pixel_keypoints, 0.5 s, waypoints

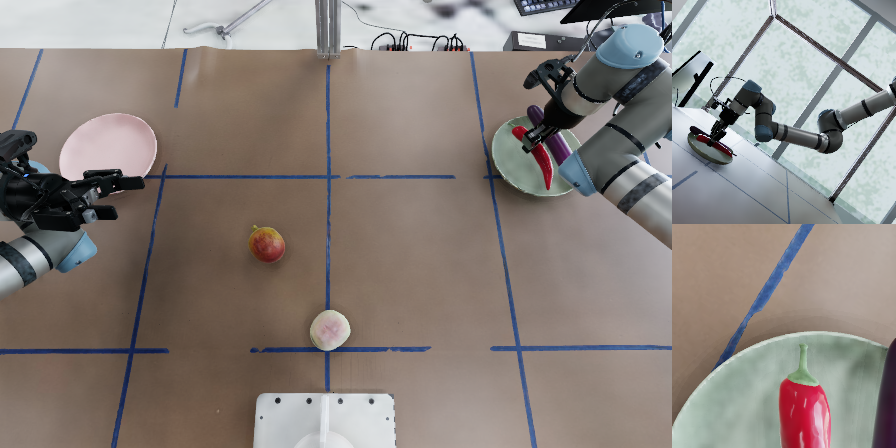R 466 -189 871, -1 33 94, 86 -48 18, 30. L -317 -42 570, 100 0 0, 0 56 -83, 87. Camera 799, 1 -35 -94

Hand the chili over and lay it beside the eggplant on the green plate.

R718343522680396519699380520 L220460501279490498311435504
